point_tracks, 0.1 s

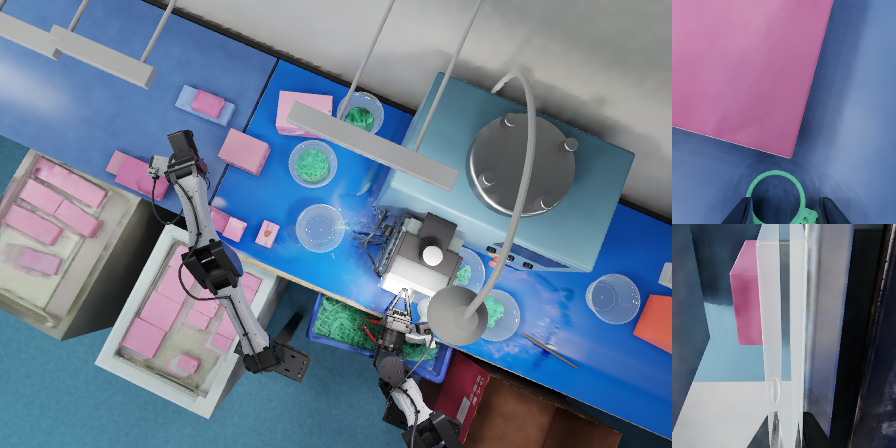R 172 176 1011, 29 -95 10, 0 11 99, 8. L -450 -135 1178, -50 2 87, 14 -98 10, 24. Camera 1174, 0 -10 -100
0: (391.0, 340.2, 0.999)
1: (404.8, 294.0, 0.997)
2: (403.0, 293.3, 1.025)
10: (190.8, 172.8, 1.074)
11: (184.7, 170.9, 1.180)
12: (182.0, 185.4, 1.175)

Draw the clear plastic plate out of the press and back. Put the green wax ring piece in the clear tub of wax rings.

0: (390.5, 342.2, 0.999)
1: (404.8, 296.1, 1.002)
2: (403.5, 295.6, 1.022)
10: (191.0, 172.7, 1.063)
11: (184.6, 172.3, 1.169)
12: (182.4, 183.3, 1.166)
